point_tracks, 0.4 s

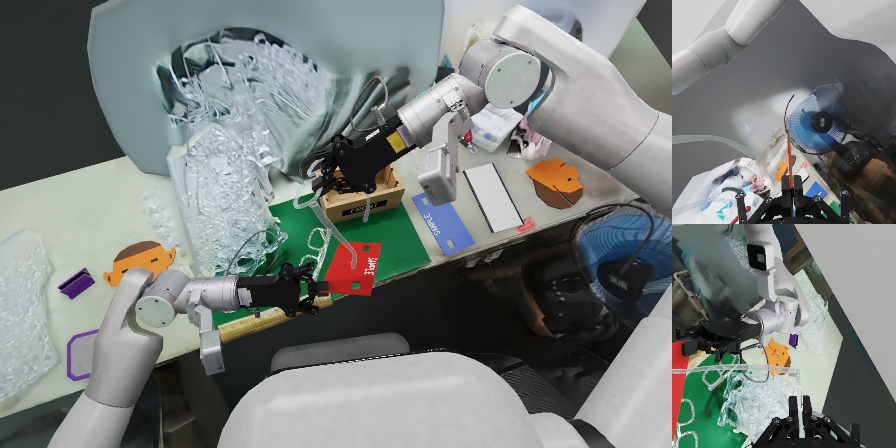R -20 -52 504, -82 50 28, -57 -64 -52, 4. L -22 104 592, 100 -6 -3, 6 91 41, 3. Camera 844, 0 -37 -93
0: (397.6, 136.5, 0.471)
1: (326.4, 191.9, 0.510)
2: (316.3, 180.0, 0.498)
10: (248.5, 292.5, 0.596)
11: (323.1, 294.6, 0.597)
12: (322.0, 282.8, 0.587)

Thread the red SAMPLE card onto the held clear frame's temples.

0: (397.0, 158.3, 0.487)
1: (328.3, 209.6, 0.528)
2: (319.8, 200.2, 0.518)
10: (248.6, 292.1, 0.595)
11: (323.2, 293.3, 0.596)
12: (322.1, 282.9, 0.587)
